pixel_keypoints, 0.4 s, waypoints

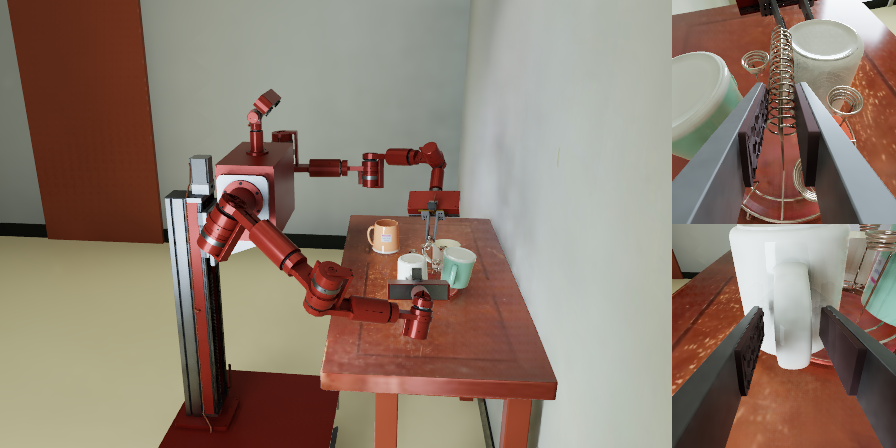R 227 167 1792, 5 -7 100, 100 1 -5, 35. L 294 41 1912, -18 81 -57, -96 -1 28, 15. Base. Head 0 42. Camera 854, 0 -94 -34

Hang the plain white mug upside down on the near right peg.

R581599487566586488589588488 L597474500584520502604520498
